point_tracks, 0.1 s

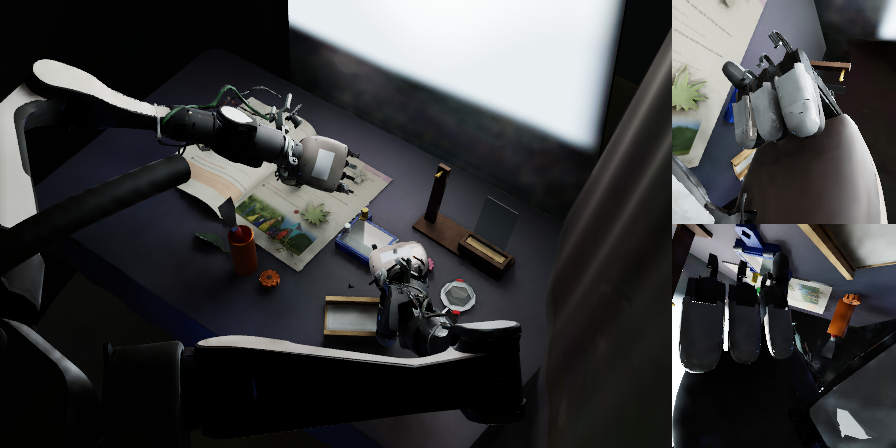R 91 142 1244, -37 56 74, -5 78 -62, 94, tips 16 130 75, 18 8 85, 9 71 10, 26 66 -2, 39 65 -17. L -33 -84 1401, -4 58 81, 99 12 -3, 45, tips 37 -99 78, 34 -24 82, 25 -66 19, 40 -65 2, 52 -63 -12. Camera 1119, 0 -62 -79
0: (422.0, 271.4, 1.156)
1: (389.6, 279.7, 1.280)
2: (389.4, 336.9, 1.209)
3: (0.016, 0.130, 0.075)
4: (0.018, 0.008, 0.085)
5: (0.009, 0.071, 0.010)
6: (0.026, 0.066, -0.002)
7: (0.039, 0.065, -0.017)
10: (320.6, 138.1, 1.303)
11: (335.7, 182.3, 1.400)
12: (302.0, 178.3, 1.402)
13: (0.037, -0.099, 0.078)
14: (0.034, -0.024, 0.082)
15: (0.025, -0.066, 0.019)
16: (0.040, -0.065, 0.002)
17: (0.052, -0.063, -0.012)

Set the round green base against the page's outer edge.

0: (423.6, 273.0, 1.156)
1: (391.2, 280.8, 1.280)
2: (391.1, 338.3, 1.210)
10: (309.4, 134.2, 1.312)
11: (324.5, 176.7, 1.411)
12: (294.7, 170.6, 1.416)
13: (0.037, -0.098, 0.078)
14: (0.034, -0.025, 0.082)
